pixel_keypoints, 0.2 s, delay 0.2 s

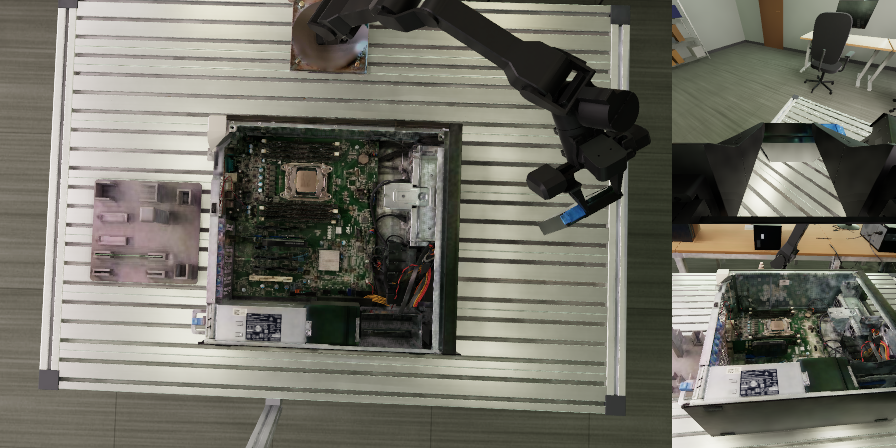R 421 -44 1095, 43 78 45, -88 48 -1, 59. Camera 1399, 0 -5 -100

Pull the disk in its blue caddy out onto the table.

R752319593797370595750425594
